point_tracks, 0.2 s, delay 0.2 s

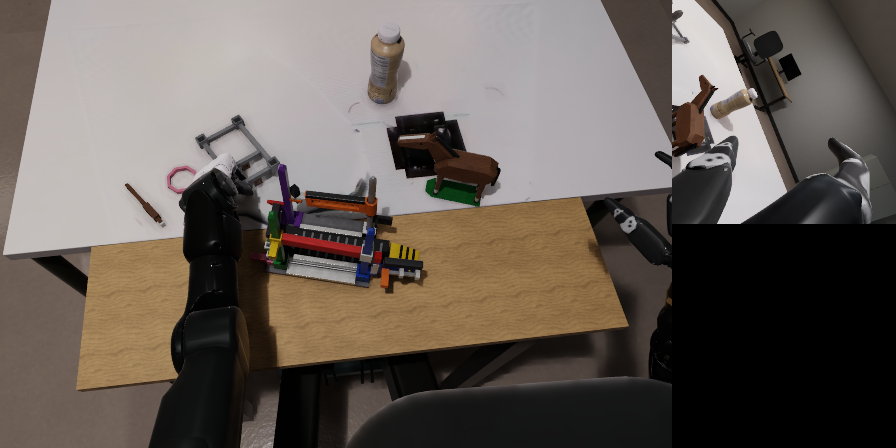R 380 -56 649, -59 -72 37, 36 -64 -68, 72, tips -1 73 174, -2 158 178, -14 100 120, -32 100 120, -50 102 118. L -169 -77 988, 49 23 84, -56 -65 50, 7, tips -1 106 161, -4 135 172, 7 102 116, 26 106 115, 44 111 111. Camera 872, 0 -45 -90
0: (717.3, 250.0, 0.604)
1: (609.3, 204.5, 0.680)
2: (664.5, 153.5, 0.617)
3: (-0.001, 0.073, 0.174)
4: (-0.002, 0.158, 0.178)
5: (-0.014, 0.100, 0.120)
6: (-0.032, 0.100, 0.120)
7: (-0.050, 0.102, 0.118)
10: (205.1, 164.0, 0.887)
11: (245.5, 180.1, 0.995)
12: (252.1, 188.7, 0.981)
13: (-0.001, 0.106, 0.161)
14: (-0.004, 0.135, 0.172)
15: (0.007, 0.102, 0.116)
16: (0.026, 0.106, 0.115)
17: (0.044, 0.111, 0.111)

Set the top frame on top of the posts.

0: (717.3, 250.1, 0.604)
1: (608.2, 205.6, 0.681)
2: (665.7, 152.4, 0.616)
4: (-0.002, 0.157, 0.179)
6: (-0.032, 0.100, 0.119)
10: (202.3, 156.3, 0.869)
11: (244.6, 174.4, 0.975)
12: (249.6, 180.9, 0.965)
